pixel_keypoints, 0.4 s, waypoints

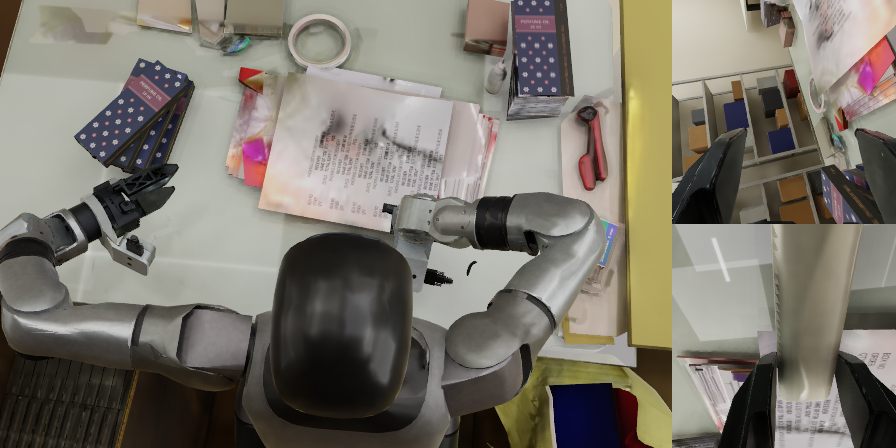R 110 5 1194, 5 7 100, -98 -18 6, 31. L -217 -56 1088, 78 -46 43, -27 38 89, 62. Camera 1166, 0 -33 -95

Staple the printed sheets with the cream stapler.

R579504494583509495570505494 L251499500331456502337414498
